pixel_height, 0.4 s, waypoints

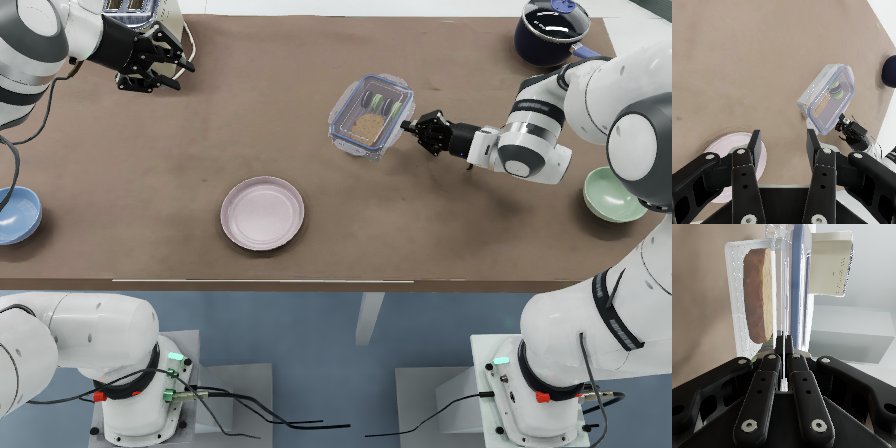R 168 848 675, -86 22 47, -19 -98 10, 4. L -280 639 623, 59 77 25, 70 -64 31, 45. Camera 911, 1 89 45, 100 -1 0

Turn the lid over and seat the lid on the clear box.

R407127060499500499496 L182075272500500500501
